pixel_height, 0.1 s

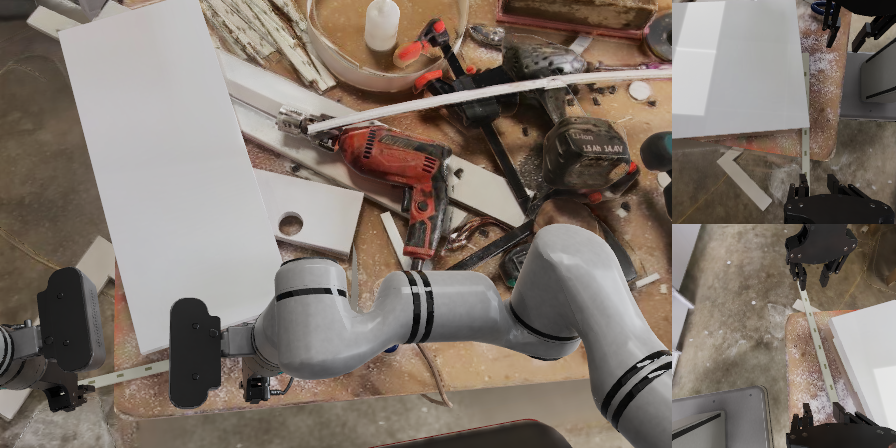R -105 852 103, -27 96 -2, -8 0 100, 33. L -303 853 96, 10 99 2, 24 0 -97, 32. Camera 942, 0 95 32, 100 0 0

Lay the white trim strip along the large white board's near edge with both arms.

R248369080500500500499 L083376075500500500499
